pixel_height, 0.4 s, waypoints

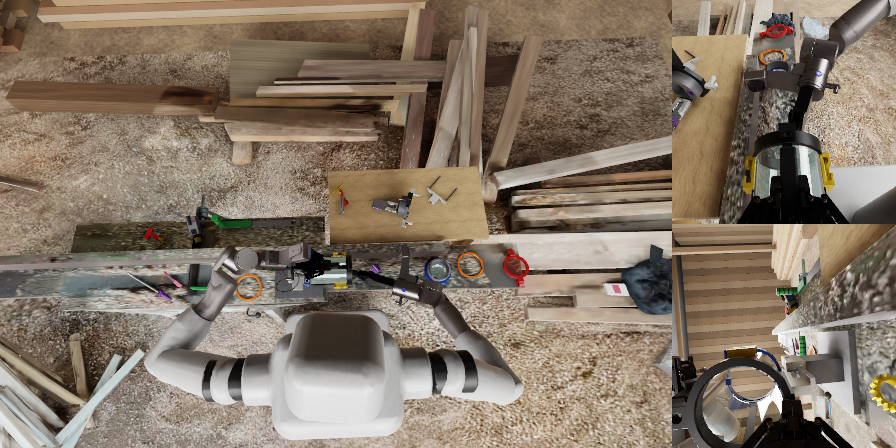R 48 1227 239, -95 9 30, 7 100 -7, 0. L -39 1107 238, 86 51 2, 3 0 -100, 16. Camera 1349, -1 95 32, 100 1 0

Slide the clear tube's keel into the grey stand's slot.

R352273122500500500500 L325266242501500500484
